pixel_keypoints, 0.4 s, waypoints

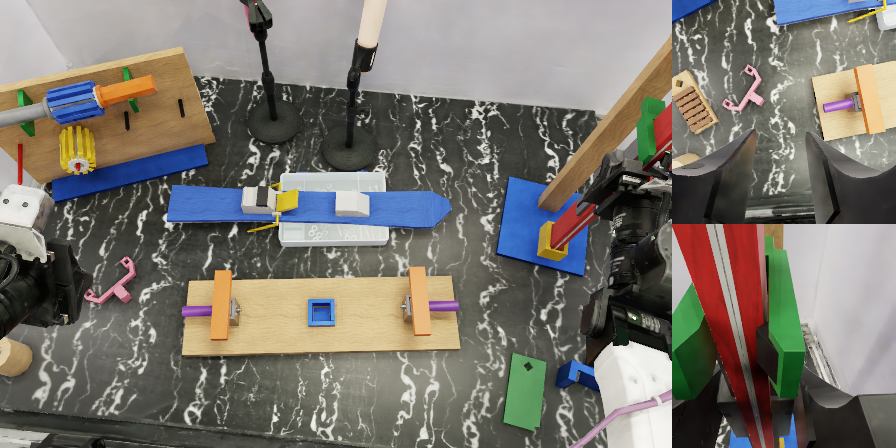R 389 -81 680, 26 -89 37, 97 24 -9, 42. L -329 62 631, 13 -42 90, 98 18 -6, 37. Camera 893, 1 -41 -91

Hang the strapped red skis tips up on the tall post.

R785532502782407498797413503 L166664500259582500212568500
